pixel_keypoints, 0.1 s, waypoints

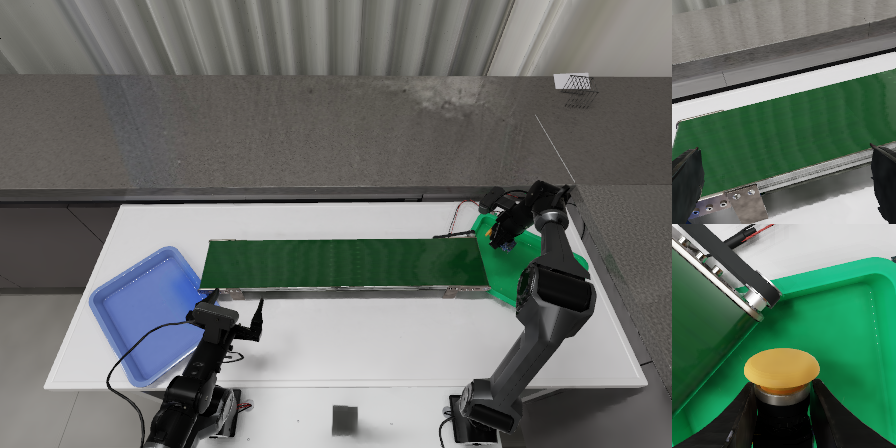R 428 30 939, -6 40 92, 71 -63 32, 29. L -217 166 784, 19 -62 76, 97 25 -3, 94. Camera 907, -1 -57 -82

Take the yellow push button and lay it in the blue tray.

R668477471644504486650498473 L387659486436598481389576480
